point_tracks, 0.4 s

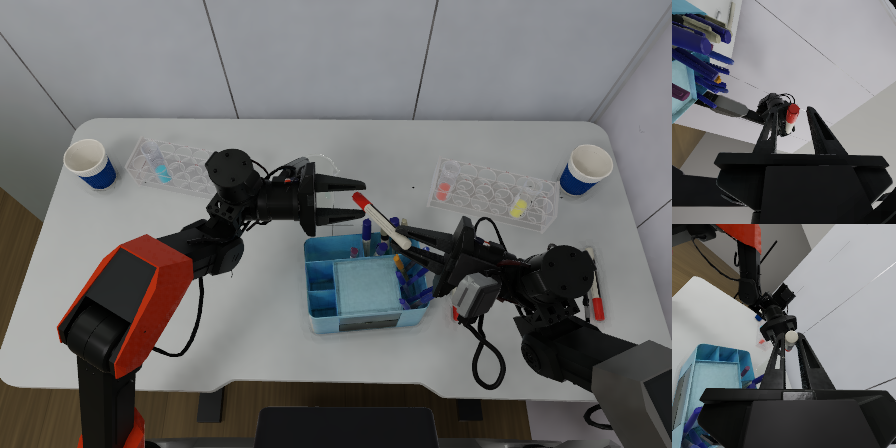R 84 18 619, -94 -34 4, 30 -87 -39, 13. L 31 -32 694, 100 -1 -1, -1 -84 -55, 37. Camera 853, -1 -45 -89
0: (491.5, 270.4, 0.614)
1: (397.5, 248.8, 0.626)
2: (406.7, 226.4, 0.613)
10: (273.7, 201.8, 0.695)
11: (357.9, 183.6, 0.678)
12: (357.3, 218.2, 0.709)

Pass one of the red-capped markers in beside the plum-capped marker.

0: (491.5, 270.4, 0.614)
1: (399.3, 244.4, 0.623)
2: (404.8, 231.0, 0.615)
10: (275.3, 202.0, 0.695)
11: (359.3, 195.4, 0.688)
12: (359.1, 207.5, 0.699)
